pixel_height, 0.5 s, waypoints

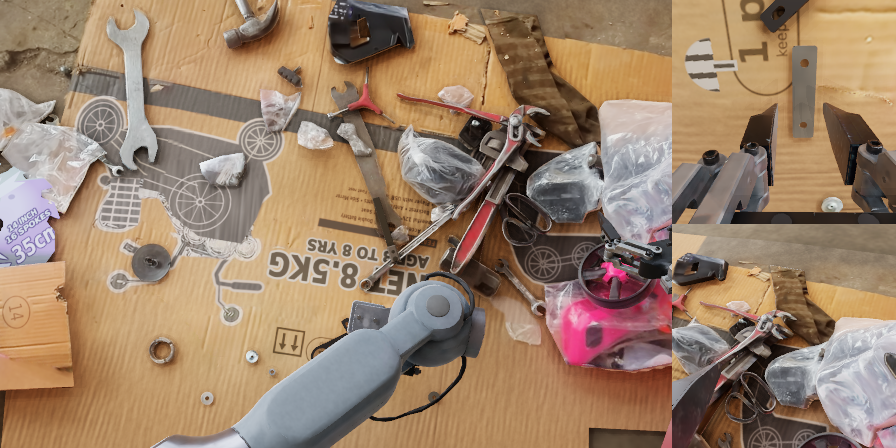R 381 968 269, -17 58 79, 98 2 20, 101. L 98 1191 109, -2 100 -1, 18 1 98, 30. Camera 1218, 0 97 24, 100 0 0

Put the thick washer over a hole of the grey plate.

L343359081500535501499
